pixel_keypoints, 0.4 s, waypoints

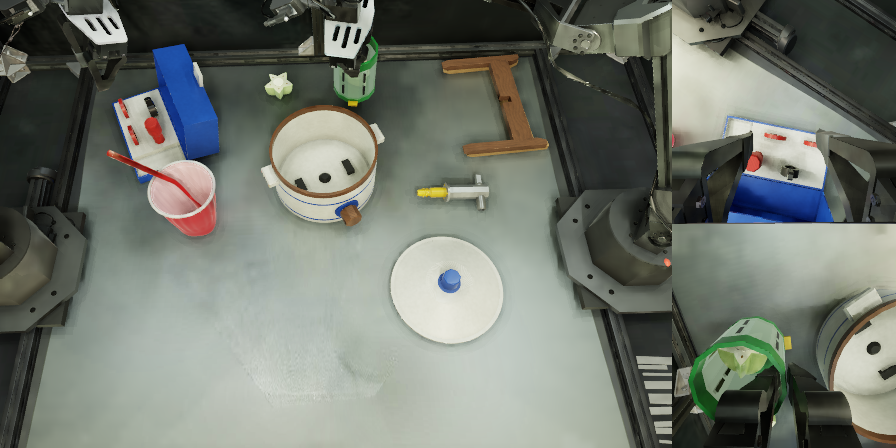R 27 -245 842, 1 44 90, -19 88 -43, 4. L -362 -225 795, -36 63 69, -59 -73 36, 49. Camera 778, 0 -44 -90

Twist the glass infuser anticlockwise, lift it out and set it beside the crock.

R520203538518282532516295534 L264166500249254501271299499
